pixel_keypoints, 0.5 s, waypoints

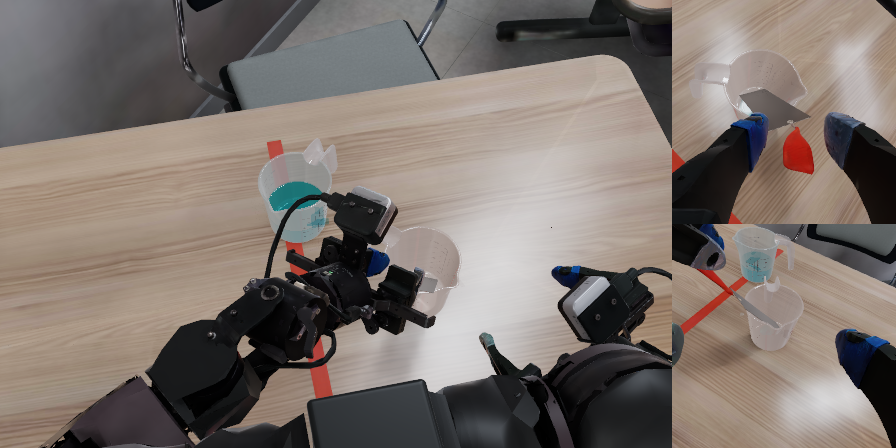R 181 80 842, -59 -44 67, 75 -60 27, 94. L 67 47 891, 57 -16 81, 80 35 -49, 36. Camera 953, 0 -54 -84

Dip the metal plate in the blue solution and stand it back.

R784725500 L488613486581590486532556489
